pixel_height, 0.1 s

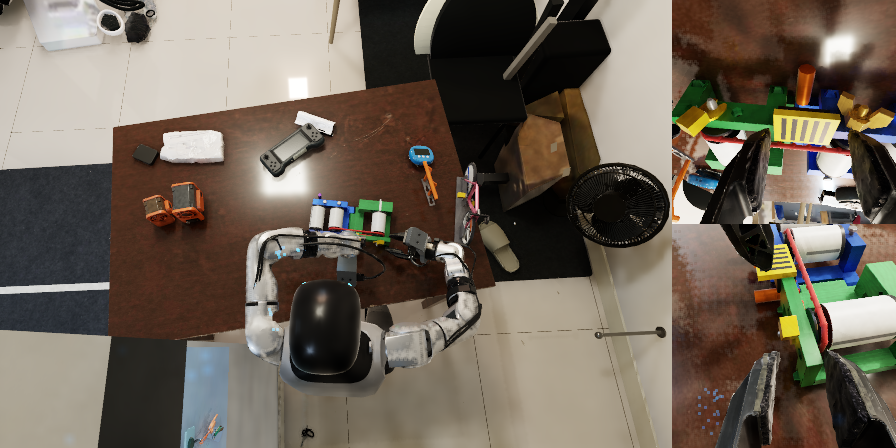R 145 1020 275, -87 39 29, 33 3 94, 30. L 22 1002 276, 3 95 32, -99 -1 11, 56. Camera 1078, -1 95 31, 100 1 0

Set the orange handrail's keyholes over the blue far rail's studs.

R392239076504501502501 L346241093494492494499
